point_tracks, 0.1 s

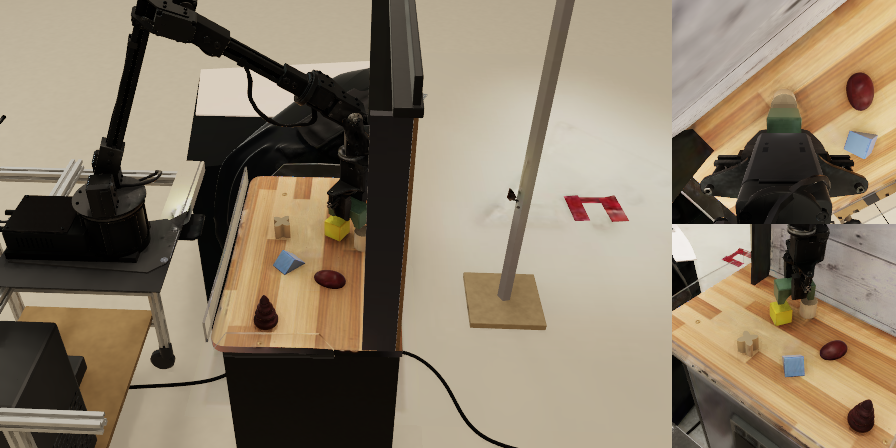R 21 -26 1074, 0 78 63, -64 48 -60, 29. Camera 712, 0 -78 -62
0: (350.9, 138.9, 0.999)
1: (360.0, 199.1, 1.089)
2: (339.7, 214.3, 1.059)

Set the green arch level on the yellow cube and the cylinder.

0: (352.6, 143.9, 0.999)
1: (358.9, 204.9, 1.086)
2: (345.5, 217.5, 1.062)
